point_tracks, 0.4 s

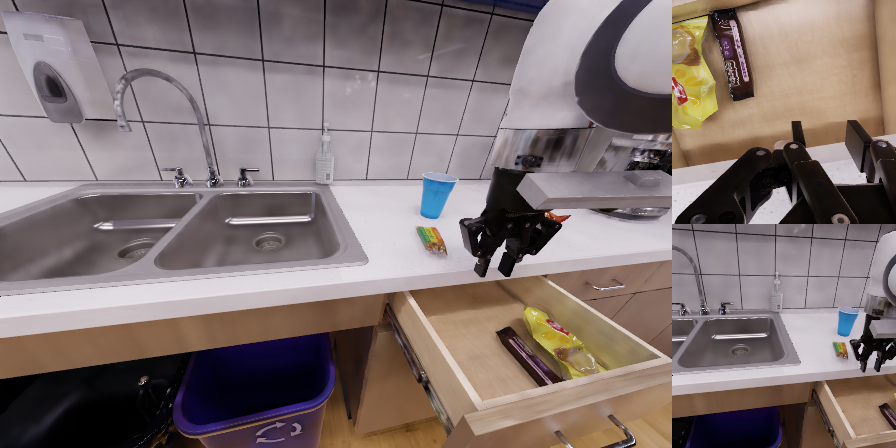R 264 75 356, 4 90 43, -100 3 2, 36. Camera 441, 5 -89 -46
0: (516.8, 201.0, 0.304)
1: (509.9, 268.0, 0.356)
2: (476.1, 268.9, 0.357)

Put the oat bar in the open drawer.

0: (471.7, 161.1, 0.372)
1: (474.3, 223.9, 0.422)
2: (432.0, 220.7, 0.430)
